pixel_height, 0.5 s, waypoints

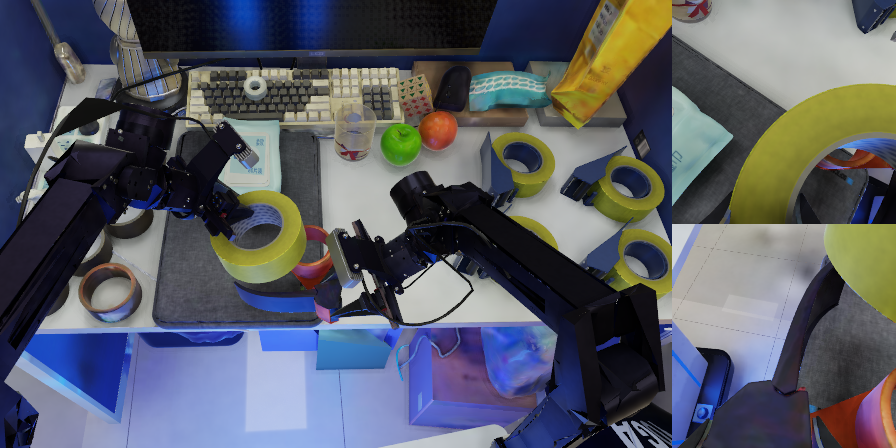R 40 719 306, -77 57 -27, -30 4 95, 44. L -97 655 417, 64 71 29, 56 -17 -81, 29. Camera 858, 5 86 51, 100 -6 0

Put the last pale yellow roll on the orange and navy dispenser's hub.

R334297139500500500456 L275196175494499488471
